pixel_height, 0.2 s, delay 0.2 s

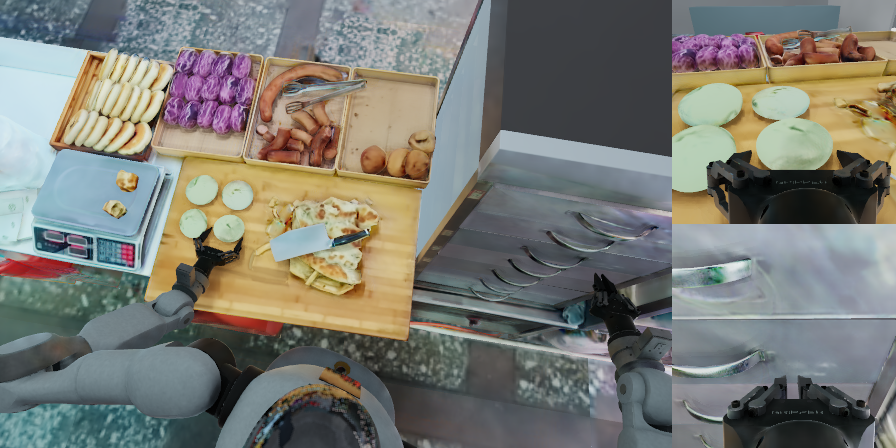R 608 960 214, 17 50 85, 98 0 -20, 13. L -331 1226 411, 29 42 86, 95 0 -32, 101. Camera 1254, 0 94 34, 100 0 0

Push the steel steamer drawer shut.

R604301307500500500572 L225233048500500500501
